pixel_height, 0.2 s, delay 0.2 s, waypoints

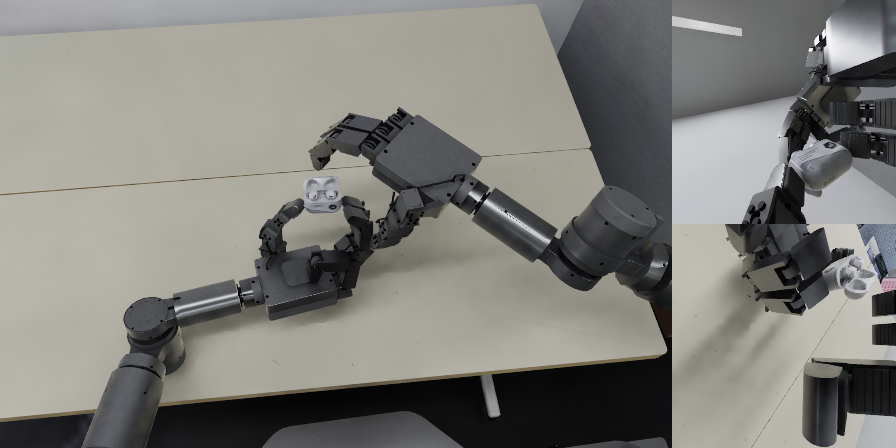R 42 687 420, -41 91 -5, 35 11 -93, 119, tips -61 -30 152, -99 -165 147, -75 -185 143, -6 -90 64. L -21 701 410, 0 -82 57, 99 -8 -12, 44, tips -57 84 127, -68 144 127, -38 150 126, -11 105 32. Camera 887, 0 88 48, 100 0 0

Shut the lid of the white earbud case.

R366209199499499501505t500500500i497495499m500501500r500500499 L321208189501500500499t500500500i500500500m500499500r500500500
